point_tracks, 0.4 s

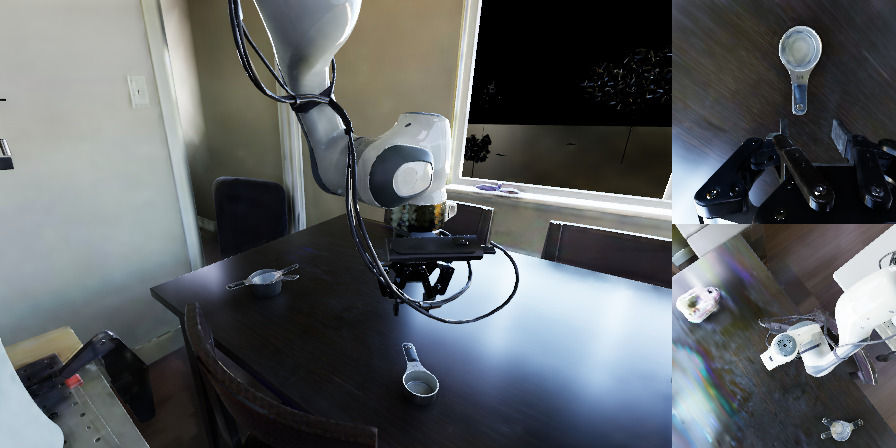R 140 159 610, 2 94 35, -100 2 0, 51. Camera 478, -1 -94 -33
0: (414.8, 250.5, 0.568)
1: (429.6, 308.2, 0.610)
2: (392.0, 309.1, 0.610)

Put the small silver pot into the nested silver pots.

0: (417.5, 266.3, 0.572)
1: (431.2, 322.6, 0.614)
2: (394.4, 324.9, 0.609)
